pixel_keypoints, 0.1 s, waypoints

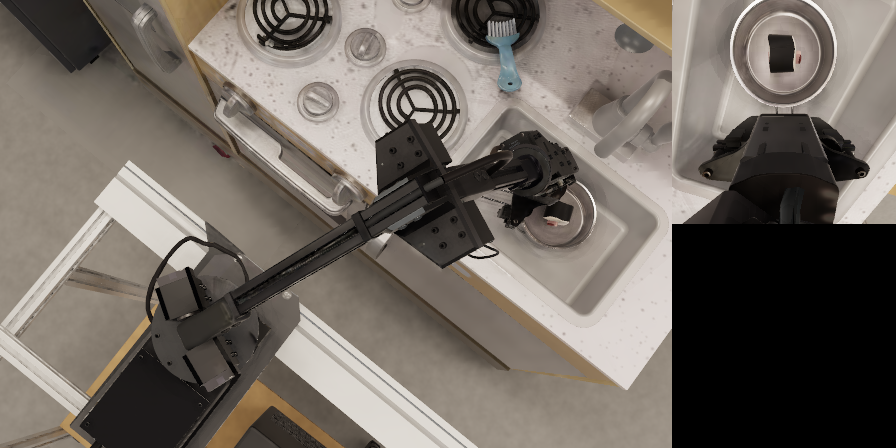R 225 -38 877, 2 15 99, -31 94 -14, 45. Camera 842, 0 -17 -99

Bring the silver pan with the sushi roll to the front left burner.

R700425506681417505666493505
